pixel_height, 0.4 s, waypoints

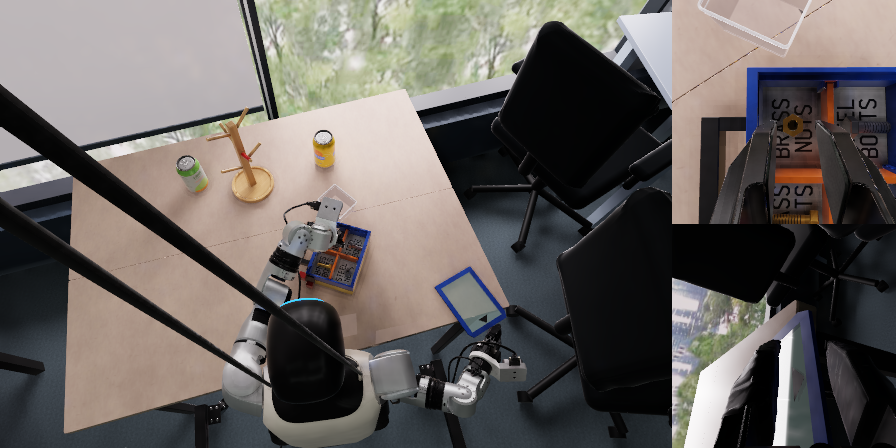R 374 1014 223, 58 26 77, 20 87 -45, 27. L -30 934 463, 18 83 53, 95 0 -31, 22. Camera 1041, -2 89 46, 100 2 0

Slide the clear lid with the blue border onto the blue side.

R490337007540463526499 L332231107500500501499
